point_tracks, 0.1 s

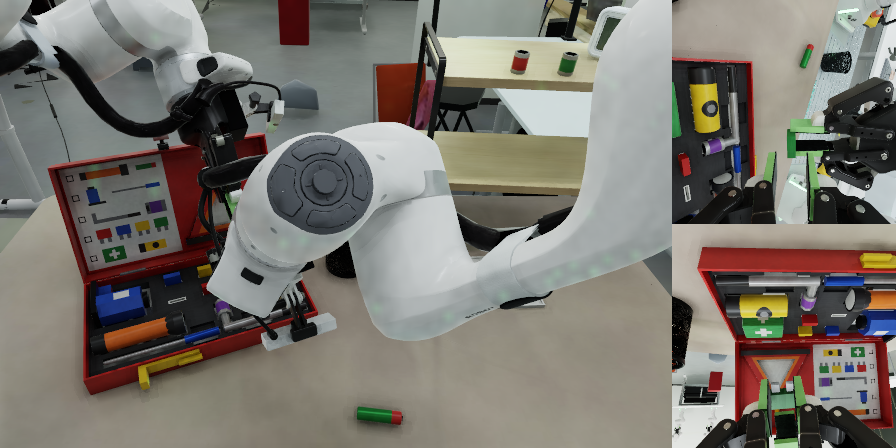R -114 38 633, -32 20 93, -88 30 -37, 25. L -138 -15 645, 36 93 -8, 32 -20 -93, 25. Camera 582, 3 -79 -61
0: (268.6, 235.9, 0.522)
1: (267.6, 246.5, 0.641)
2: (236.1, 257.3, 0.625)
10: (206.7, 133.3, 0.654)
11: (237.7, 209.3, 0.624)
12: (234.0, 216.4, 0.665)

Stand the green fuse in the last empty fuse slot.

0: (268.8, 236.0, 0.522)
1: (259.1, 249.5, 0.637)
2: (245.1, 254.4, 0.629)
10: (210.9, 143.0, 0.653)
11: (242.4, 219.6, 0.623)
12: (238.3, 226.0, 0.665)
